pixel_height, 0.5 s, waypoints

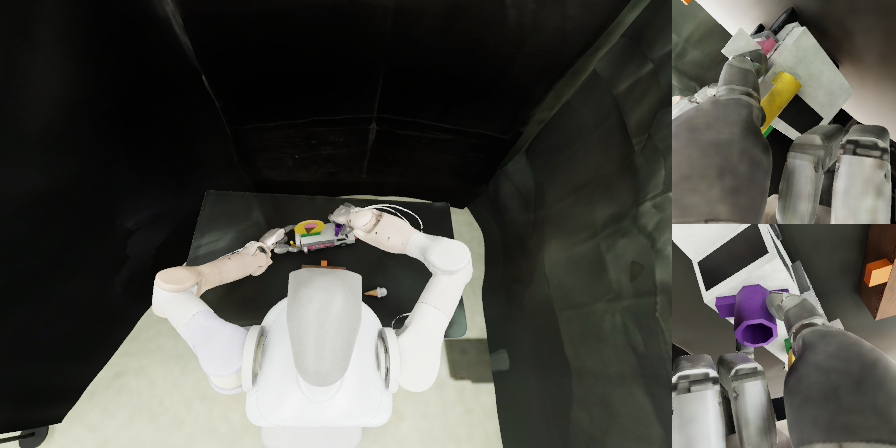R 34 1093 514, -4 100 4, 48 5 -88, 29, tips -46 -79 199, -44 -118 199, -22 -78 98, -3 -80 91, 16 -86 80. L -147 1159 481, 74 67 10, -15 2 99, 73, tips -54 57 198, -54 146 198, -25 79 97, -3 80 94, 15 86 83. Camera 1219, 2 90 44, 100 -2 0

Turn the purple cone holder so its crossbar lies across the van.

R339228126500452500481t500501500i500501500 L297241060500500500481t500500500i500499500r500500500
